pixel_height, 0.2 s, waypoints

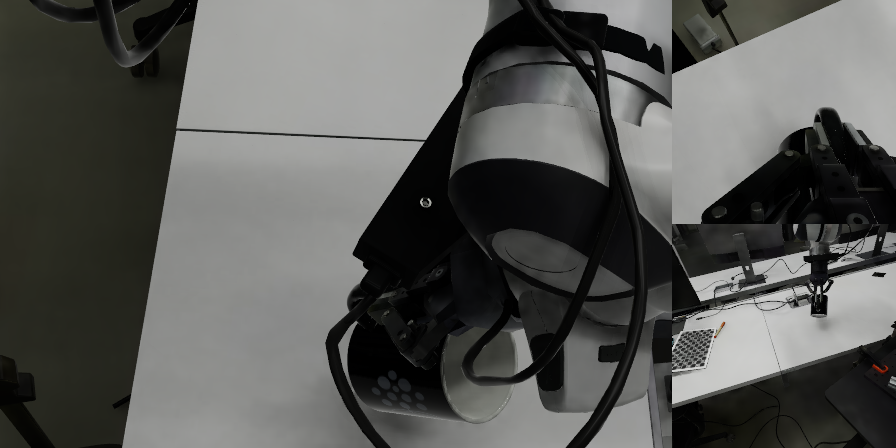R 38 653 360, -51 81 29, 50 1 86, 16. Camera 806, 0 84 54, 100 0 0

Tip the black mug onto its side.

R405238157521530526484
